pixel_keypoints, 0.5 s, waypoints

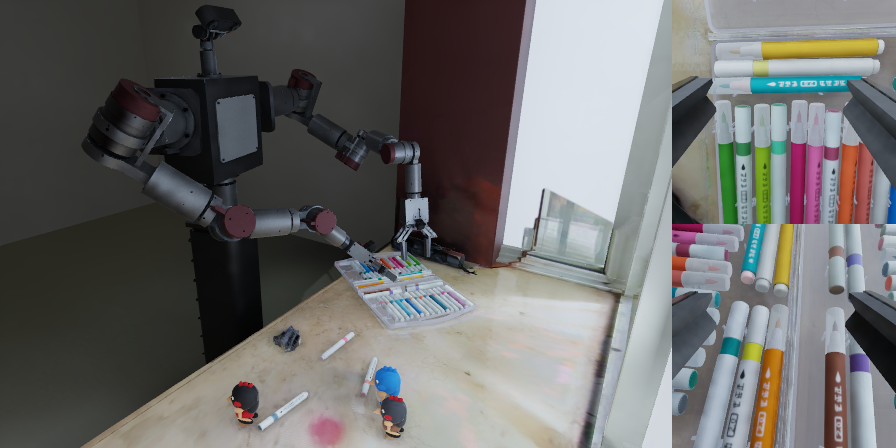R 163 156 1433, 68 51 52, 43 30 -85, 72. L 264 112 1494, 6 98 17, -95 11 -29, 71. Camera 687, 0 -94 -34

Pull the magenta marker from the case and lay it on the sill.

R527549499550573479553577521 L577500503576554511581553497
